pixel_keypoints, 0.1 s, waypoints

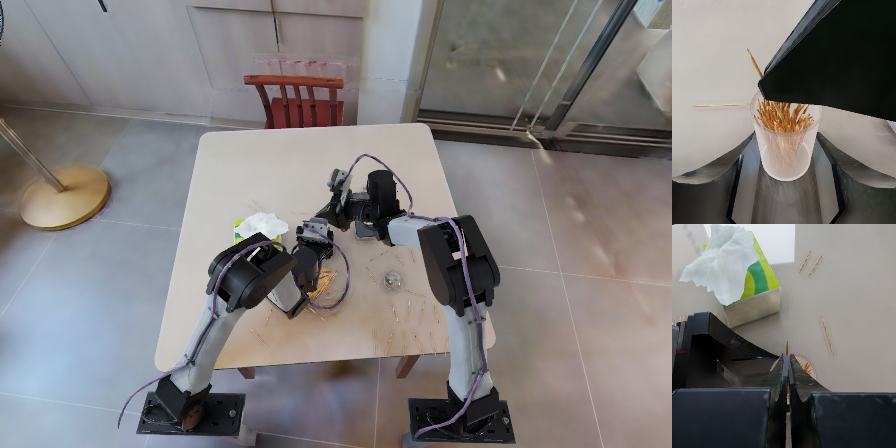R -43 -23 957, -94 -10 32, 27 -78 56, 1. L -44 13 1013, 15 -82 55, 99 14 -7, 41. Camera 869, 1 -57 -82

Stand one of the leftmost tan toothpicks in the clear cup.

R531497510486492513488487509 L476564500494509501475505500
